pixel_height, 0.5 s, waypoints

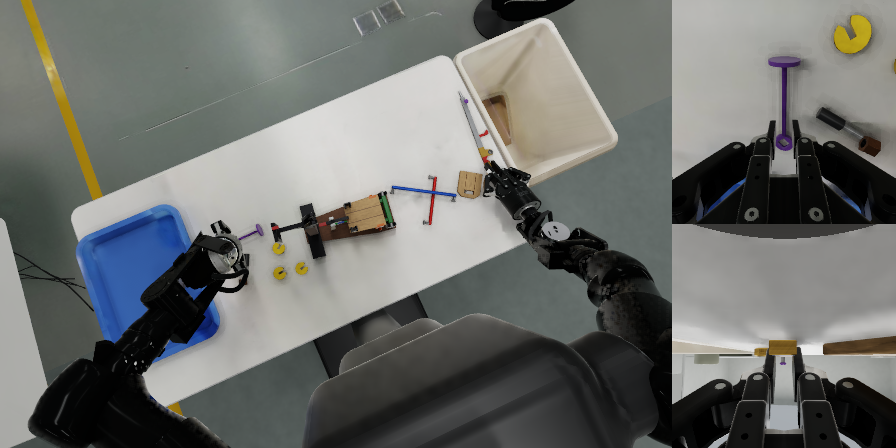R 434 910 272, -27 49 83, -95 0 -31, 15. L -261 863 57, -12 97 21, 42 24 -87, 19. Camera 926, 0 99 12, 100 0 0

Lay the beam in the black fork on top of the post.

R501161071500500500485 L235243062500500500501
